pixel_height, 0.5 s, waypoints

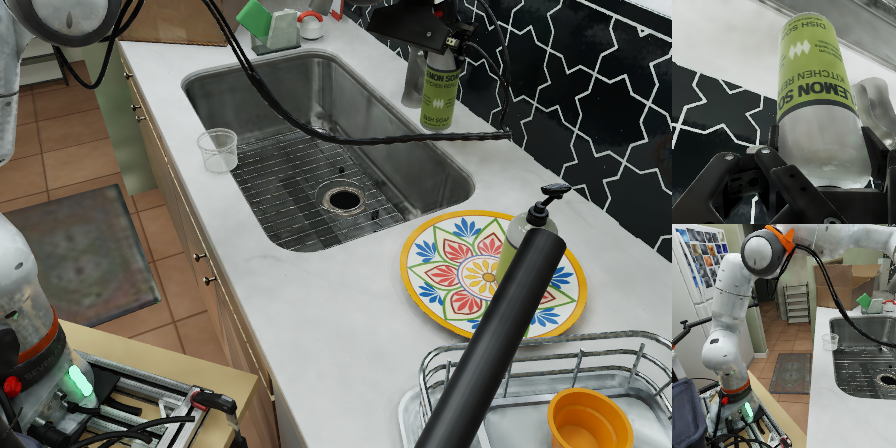R 195 433 934, 30 87 39, -79 0 61, 61. Camera 884, 0 67 74, 100 0 0

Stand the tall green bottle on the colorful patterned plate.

R456088461500568500460
